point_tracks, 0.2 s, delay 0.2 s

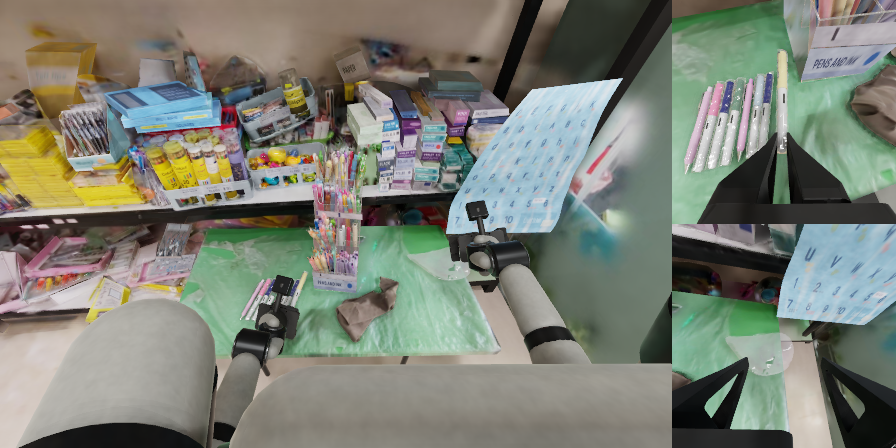R 365 47 800, 17 -8 98, 97 -16 -18, 89. L -126 236 803, 19 3 98, 96 19 -20, 11. Base. Camera 781, -2 -70 -71
0: (486.4, 248.6, 0.682)
1: (450.5, 244.6, 0.810)
2: (493.3, 238.4, 0.790)
10: (271.0, 325.1, 0.685)
11: (294.5, 312.9, 0.800)
12: (284.0, 310.1, 0.806)
base: (0.000, 0.000, 0.000)

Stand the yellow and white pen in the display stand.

10: (257.3, 326.5, 0.615)
11: (282.0, 320.1, 0.729)
12: (273.8, 313.9, 0.735)
